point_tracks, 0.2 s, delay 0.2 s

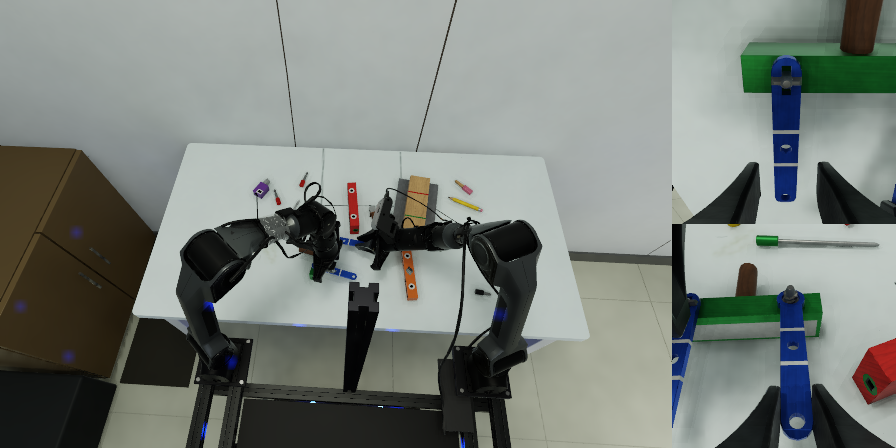R 69 51 1062, -76 10 64, 31 -82 49, 18. L -11 101 1011, 16 53 83, 29 -83 47, 32. Camera 1016, -1 -49 -87
0: (399.4, 239.6, 0.985)
1: (359.3, 248.6, 1.053)
2: (363.1, 236.9, 1.071)
10: (322.8, 240.2, 0.911)
11: (334.5, 254.3, 1.024)
12: (328.7, 272.0, 0.999)

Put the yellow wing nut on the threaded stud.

0: (401.5, 240.8, 0.990)
1: (361.7, 246.0, 1.060)
2: (363.6, 239.8, 1.069)
10: (323.0, 240.2, 0.911)
11: (334.6, 254.2, 1.024)
12: (328.7, 272.2, 0.999)
